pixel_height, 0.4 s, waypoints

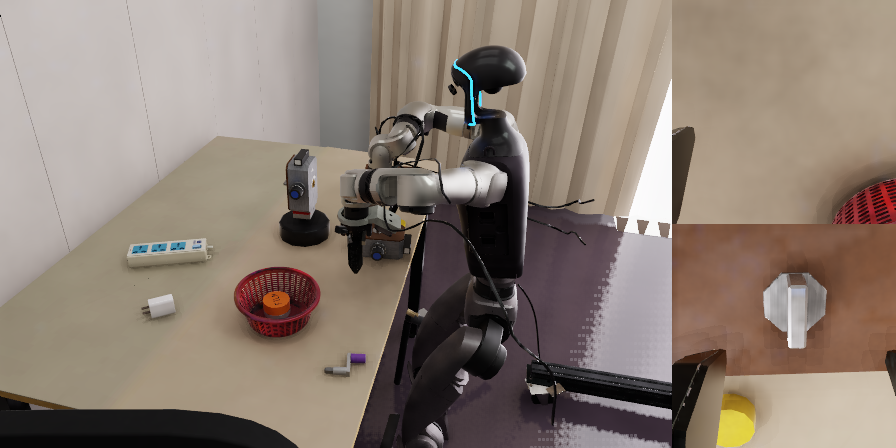R 96 665 1161, 1 100 2, -98 0 20, 59. L 41 657 972, 3 100 2, -9 2 -100, 81. Camera 756, 0 51 86, 100 0 0

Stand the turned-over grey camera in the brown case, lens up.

R380202099499500498501 L357256099500500500501
